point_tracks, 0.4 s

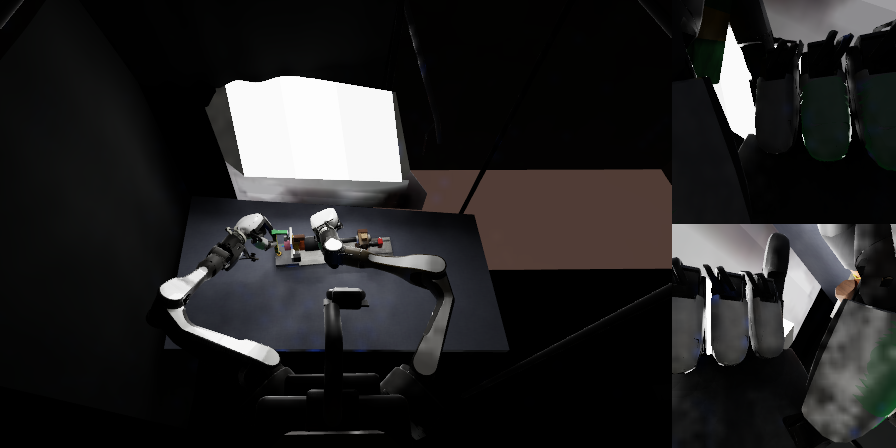R -34 52 1333, -26 46 85, 11 89 -44, 57, tips 28 115 72, 31 33 77, 19 75 5, 35 73 -7, 50 72 -24. L -222 55 1332, 93 12 34, -9 -84 54, 17, tips 39 -99 65, 37 -56 67, 19 -76 8, 34 -74 -5, 46 -74 -24. Camera 1294, 1 -54 -84
0: (335.1, 223.1, 1.231)
1: (325.6, 228.8, 1.350)
2: (327.6, 248.1, 1.316)
3: (0.028, 0.115, 0.072)
4: (0.031, 0.033, 0.077)
5: (0.019, 0.075, 0.005)
6: (0.035, 0.073, -0.007)
7: (0.050, 0.072, -0.024)
10: (240.1, 235.4, 1.291)
11: (274.2, 234.8, 1.342)
12: (274.2, 243.7, 1.322)
13: (0.039, -0.099, 0.065)
14: (0.037, -0.056, 0.067)
15: (0.019, -0.076, 0.008)
16: (0.034, -0.074, -0.005)
17: (0.046, -0.074, -0.024)

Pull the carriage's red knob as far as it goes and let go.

0: (362.0, 218.6, 1.219)
1: (349.0, 220.8, 1.339)
2: (349.7, 240.5, 1.312)
3: (0.028, 0.114, 0.072)
10: (240.1, 235.4, 1.291)
11: (274.2, 236.8, 1.338)
12: (274.2, 241.6, 1.327)
